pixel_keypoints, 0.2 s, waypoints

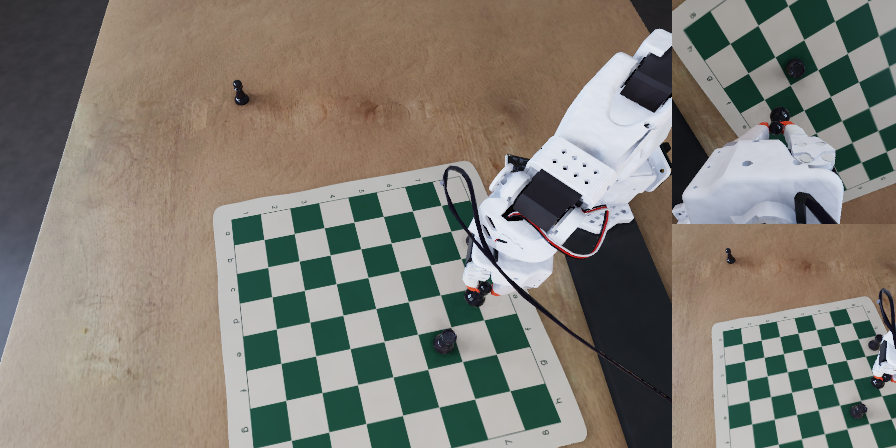R 144 60 450, 3 48 87, -95 -25 17, 12. Camera 493, -3 -48 -88

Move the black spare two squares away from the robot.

R667510502645597503619587501
